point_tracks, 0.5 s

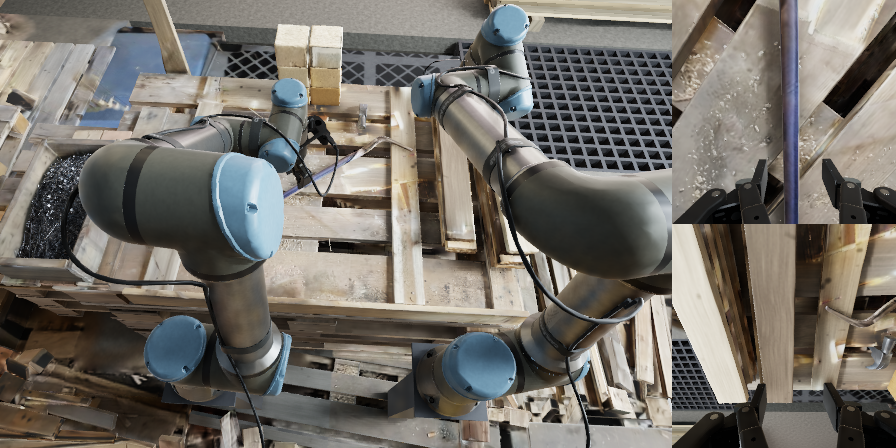R 316 -328 1030, 1 12 99, -100 -5 2, 57. L -112 -127 1109, -2 48 88, 58 72 -37, 55. Camera 988, 2 -48 -88
0: (474.3, 73.3, 0.911)
1: (474.0, 96.8, 1.029)
2: (443.7, 95.5, 1.031)
10: (292.4, 150.5, 1.003)
11: (303.0, 187.5, 1.095)
12: (288.3, 169.0, 1.123)

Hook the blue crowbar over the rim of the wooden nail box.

0: (474.2, 73.2, 0.911)
1: (474.0, 96.8, 1.029)
2: (443.7, 95.5, 1.030)
10: (292.8, 163.4, 1.051)
11: (298.8, 193.1, 1.149)
12: (292.2, 184.9, 1.162)
